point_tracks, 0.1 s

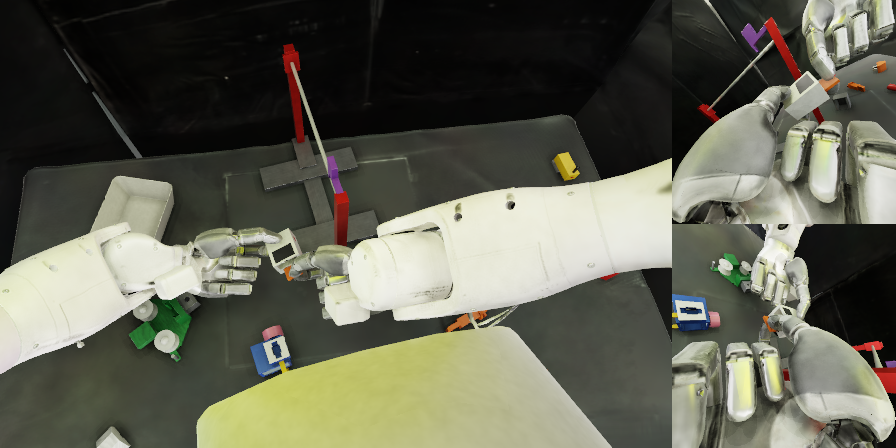R -61 70 650, -94 7 34, -33 -51 -80, 1, tips -42 -91 191, -40 -97 191, -27 -77 97, -7 -79 92, 11 -86 82. L -84 32 669, 96 -15 -23, 28 50 82, 25, tips -47 76 195, -48 112 195, -27 78 98, -5 80 94, 13 86 84. Camera 800, 0 -42 -91
0: (373.1, 268.5, 0.609)
1: (297.6, 274.5, 0.659)
2: (291.7, 268.4, 0.642)
3: (-0.042, -0.091, 0.191)
4: (-0.040, -0.097, 0.191)
5: (-0.027, -0.077, 0.097)
6: (-0.007, -0.079, 0.092)
7: (0.011, -0.086, 0.082)
10: (210.0, 255.7, 0.696)
11: (286.1, 251.6, 0.687)
12: (274.8, 237.8, 0.650)
13: (-0.047, 0.076, 0.195)
14: (-0.048, 0.112, 0.195)
15: (-0.027, 0.078, 0.098)
16: (-0.005, 0.080, 0.094)
17: (0.013, 0.086, 0.084)

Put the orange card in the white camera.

0: (372.7, 267.5, 0.611)
1: (297.2, 273.4, 0.660)
2: (291.7, 267.7, 0.644)
3: (-0.043, -0.090, 0.192)
10: (210.0, 255.7, 0.696)
11: (283.1, 248.0, 0.677)
12: (278.2, 241.9, 0.661)
16: (-0.005, 0.079, 0.094)
